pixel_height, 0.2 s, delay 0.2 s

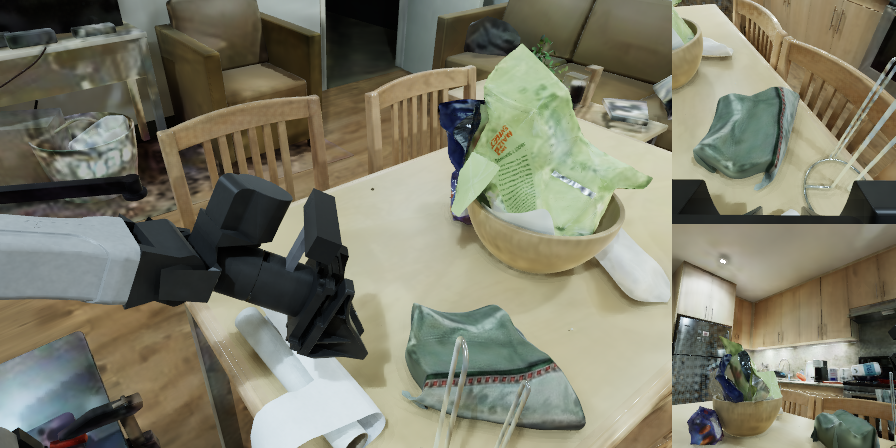R 22 437 369, 89 46 4, 8 -6 -100, 33. Camera 603, 0 59 81, 100 0 0

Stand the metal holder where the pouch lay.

R342379177506507488518
